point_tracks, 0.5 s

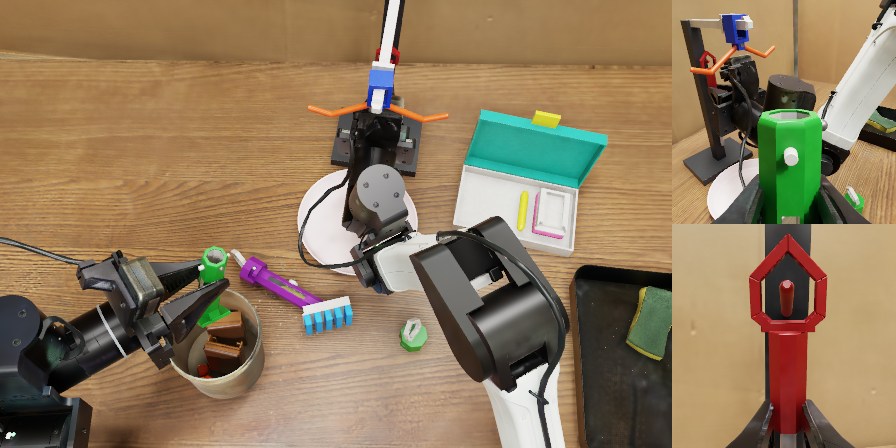R 65 -183 836, 16 -96 23, 99 14 -8, 15. L -129 54 636, 83 -48 30, 56 76 -34, 24. Camera 867, 1 -46 -89
0: (371.5, 172.4, 0.809)
1: (371.2, 87.1, 0.838)
2: (397.2, 90.3, 0.835)
10: (100.6, 338.4, 0.600)
11: (221.2, 293.5, 0.628)
12: (200.2, 259.8, 0.643)

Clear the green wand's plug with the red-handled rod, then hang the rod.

0: (371.9, 168.1, 0.812)
1: (376.7, 85.2, 0.844)
2: (391.3, 87.1, 0.843)
10: (100.6, 338.7, 0.600)
11: (215.4, 284.3, 0.632)
12: (205.9, 269.0, 0.639)
